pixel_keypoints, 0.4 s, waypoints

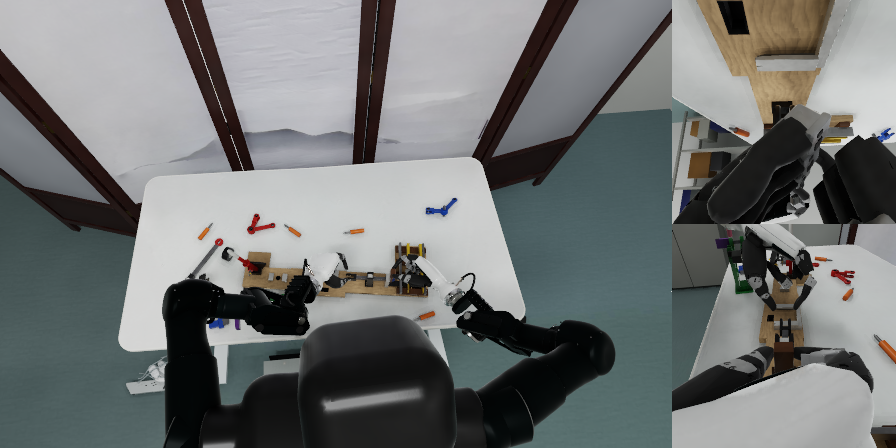R 158 131 1095, -96 8 26, 6 -88 48, 15, tips -18 143 184, -14 177 188, -25 143 149, -46 148 144, -68 151 138. L 30 142 1130, 77 31 56, 4 -90 44, 26, tips 44 119 189, 45 184 194, 49 130 149, 69 135 140, 89 138 130. Camera 1143, 0 -47 -88

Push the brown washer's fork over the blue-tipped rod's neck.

R601569503557577506557566499t500500500i500500500 L477559500511561502510588498t500500500i500500500
